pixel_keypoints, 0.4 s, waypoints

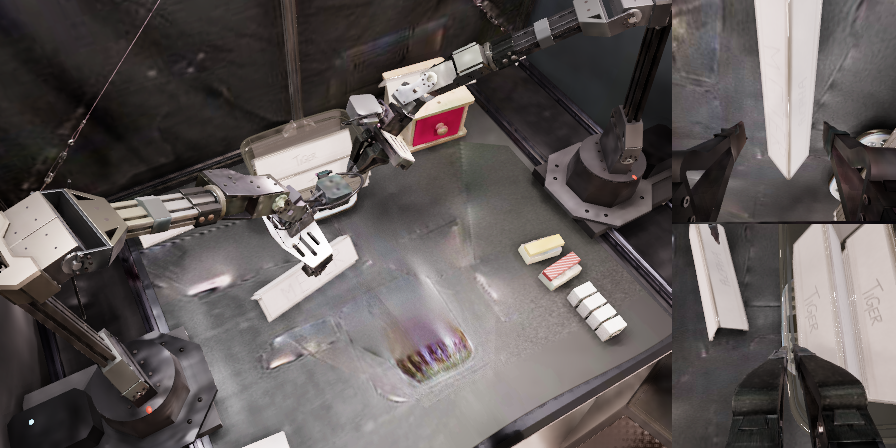R 31 -98 1051, -64 65 41, -42 -74 52, 3. L -55 57 980, 16 47 87, -61 -64 46, 63. Camera 928, 0 -57 -82

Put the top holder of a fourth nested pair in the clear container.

R560353500518427501515418499 L453504513453528512482577511
